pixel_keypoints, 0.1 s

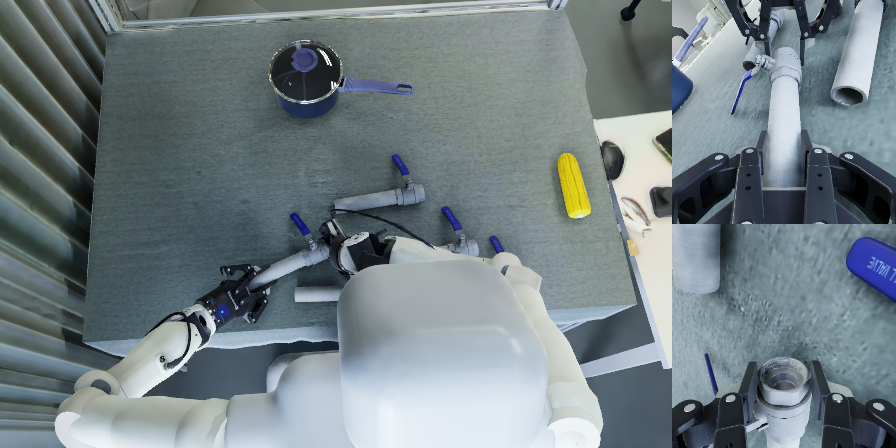R -17 52 1309, -32 -5 95, 39 90 18, 43. L -147 111 1291, 67 -44 60, 39 89 23, 33. Camera 1277, -1 -33 -94

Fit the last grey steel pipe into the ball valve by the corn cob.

R509542500490529502493540497 L389620500437591499428562500
